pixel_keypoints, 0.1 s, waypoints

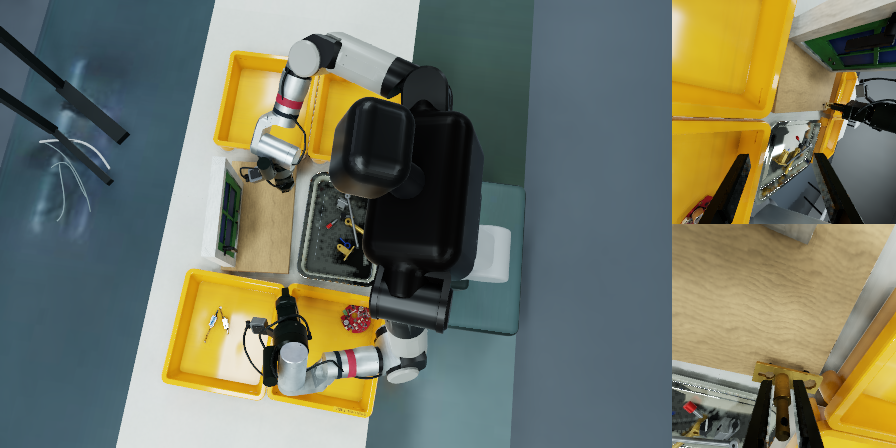R -161 -147 1442, 0 19 98, -20 -96 18, 16. L -136 215 1296, -13 -54 83, -14 -82 -55, 63. Camera 1457, 0 -20 -98

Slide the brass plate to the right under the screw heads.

R444413502450435503449426501 L454660500449599502455627499
